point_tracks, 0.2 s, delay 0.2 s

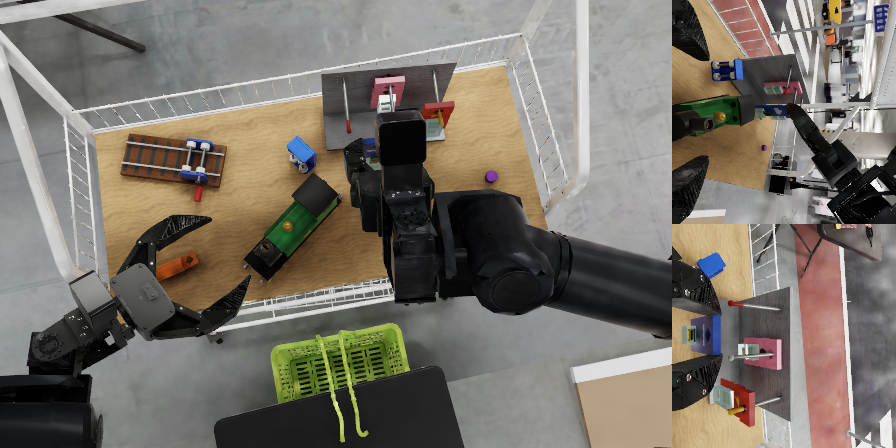R 56 -107 838, -7 -56 82, 99 -10 2, 40. L -124 24 825, 78 -51 37, 60 78 -19, 94. Camera 979, 0 -23 -97
0: (391.3, 190.0, 0.740)
1: (355.5, 145.0, 0.838)
2: (400.5, 140.3, 0.839)
10: (159.5, 293.1, 0.780)
11: (266.2, 277.1, 0.814)
12: (215.8, 208.3, 0.836)

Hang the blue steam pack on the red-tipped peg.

0: (372.4, 190.4, 0.739)
1: (353.8, 144.1, 0.837)
2: (368.9, 142.6, 0.838)
10: (159.5, 293.0, 0.780)
11: (266.3, 277.1, 0.814)
12: (215.9, 208.4, 0.836)
